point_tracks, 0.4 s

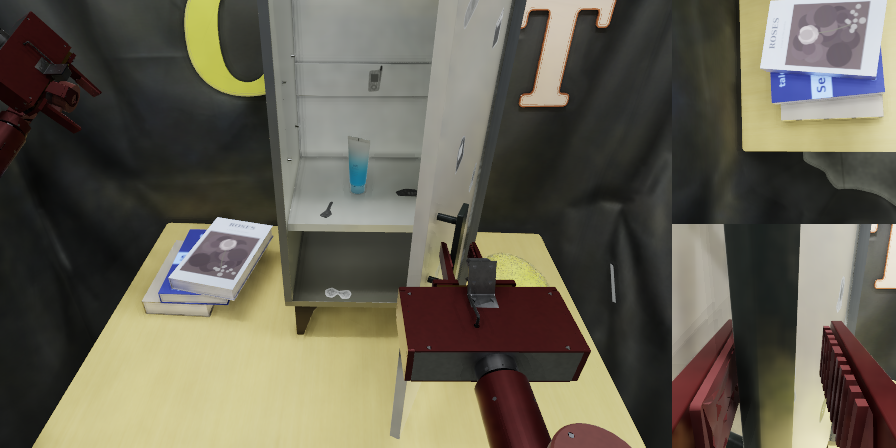R 145 38 557, 1 -58 81, 100 0 -1, 27. L -490 -224 914, 49 52 70, -10 83 -55, 92. Camera 850, 0 -81 -58
0: (484.6, 334.6, 0.460)
1: (439.3, 256.0, 0.557)
2: (478.9, 256.0, 0.557)
10: (23.4, 60.6, 0.830)
11: (70.6, 128.8, 0.883)
12: (93.6, 88.4, 0.945)

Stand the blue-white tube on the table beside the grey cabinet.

0: (503.4, 338.2, 0.458)
1: (451.4, 259.2, 0.555)
2: (490.5, 258.3, 0.556)
